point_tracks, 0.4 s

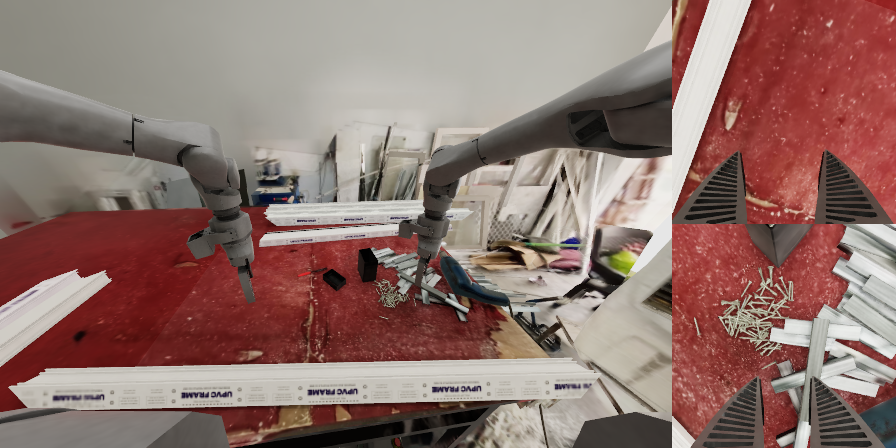R 299 188 665, 4 89 45, 58 -39 72, 55. L -259 187 566, 0 87 49, -41 -44 80, 91. Base. Camera 595, 0 -87 -49
0: (426.6, 249.0, 0.611)
1: (417.8, 283.7, 0.638)
2: (423.3, 271.2, 0.692)
10: (240.1, 254.5, 0.508)
11: (249.3, 274.0, 0.611)
12: (251.1, 300.3, 0.522)
base: (0.000, 0.000, 0.000)

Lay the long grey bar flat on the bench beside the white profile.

0: (430.1, 246.7, 0.624)
1: (419.7, 280.0, 0.656)
2: (426.1, 268.2, 0.707)
10: (239.9, 255.6, 0.507)
11: (249.2, 275.0, 0.610)
12: (251.0, 301.6, 0.521)
